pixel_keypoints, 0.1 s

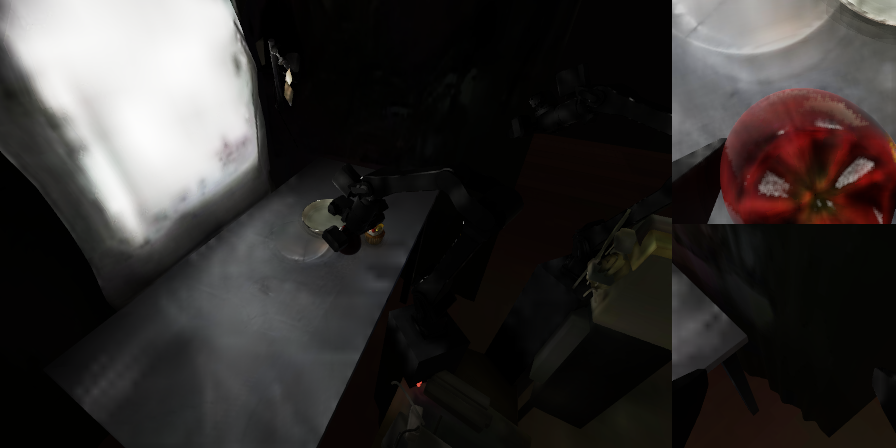R 584 -289 934, -24 5 97, 95 -20 25, 86. L 34 46 842, -24 56 79, 73 -44 53, 72. Camera 645, 0 -79 -62

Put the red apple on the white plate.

R720342500669367499697361501 L520476520518503515497522522
